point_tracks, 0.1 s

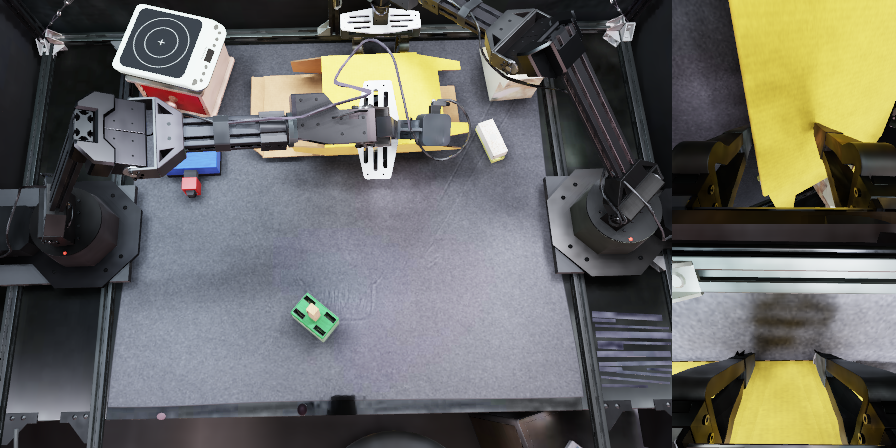R 86 -330 1139, 2 49 87, 100 -3 0, 54. L 81 -162 964, 20 -12 97, -2 -99 -12, 54. Camera 1010, -1 -29 -96
0: (381.0, 16.2, 1.034)
1: (360.1, 64.3, 1.139)
2: (395.8, 63.0, 1.138)
10: (373.0, 127.7, 0.848)
11: (382.1, 109.6, 0.960)
12: (382.3, 152.6, 0.969)

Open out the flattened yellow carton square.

0: (378.2, 22.6, 1.036)
1: (358.0, 71.4, 1.139)
2: (393.7, 69.6, 1.140)
10: (371.3, 114.7, 0.866)
11: (377.8, 99.4, 0.980)
12: (379.2, 141.5, 0.987)
